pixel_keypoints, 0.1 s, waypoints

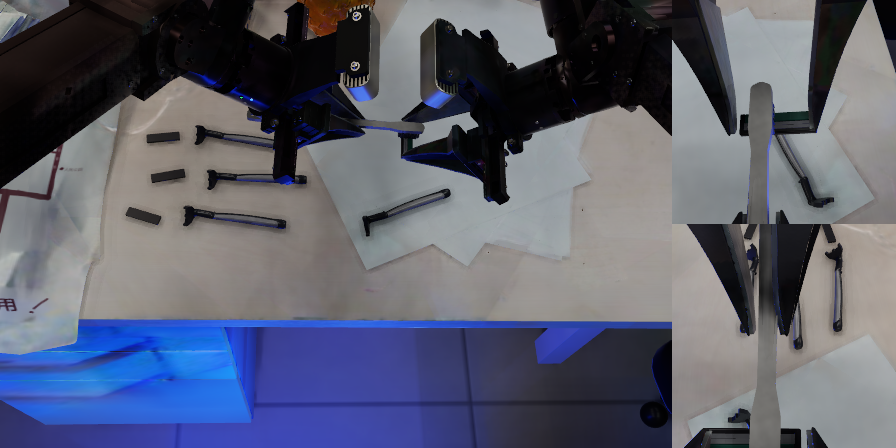R 78 -80 658, -79 23 56, 6 -89 44, 37. L 16 -95 649, 73 26 63, -6 95 -32, 10. Camera 697, 5 -44 -89

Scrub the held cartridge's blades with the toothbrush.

R700313499580387511581361486 L414272505514362509514333504
